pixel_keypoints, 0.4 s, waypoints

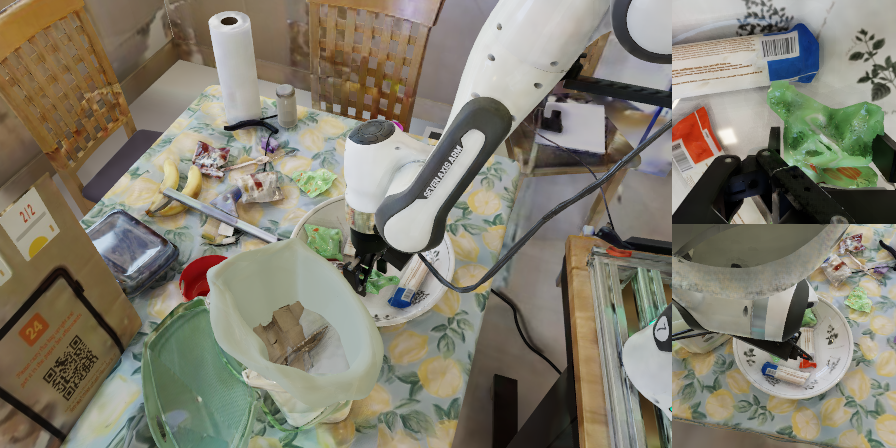R 69 109 1013, 6 72 70, -61 58 -54, 67. Camera 902, 0 -65 -76

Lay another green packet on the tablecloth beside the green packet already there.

R533455509545507506522543512
